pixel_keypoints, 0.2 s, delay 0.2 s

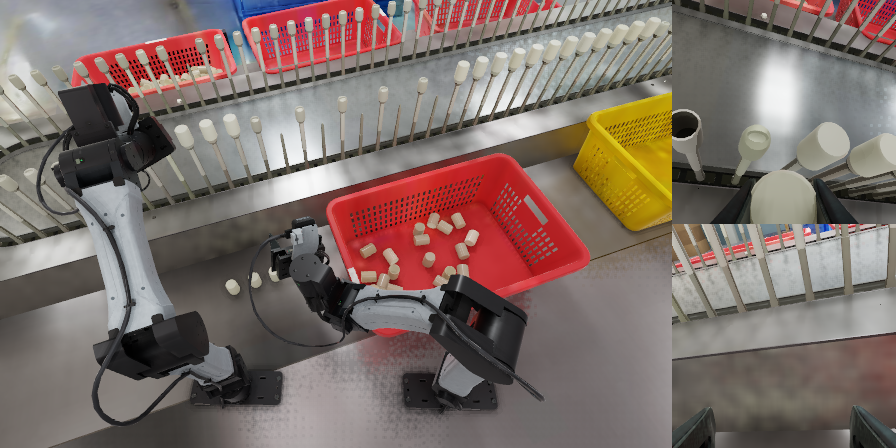R -110 25 790, -45 -64 62, 88 -24 40, 65. L -345 -160 681, -13 -37 92, 88 -47 -7, 28. Camera 874, -2 -54 -84

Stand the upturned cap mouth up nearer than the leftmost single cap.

R479555485422520440455494473 L293418463336378458325403475
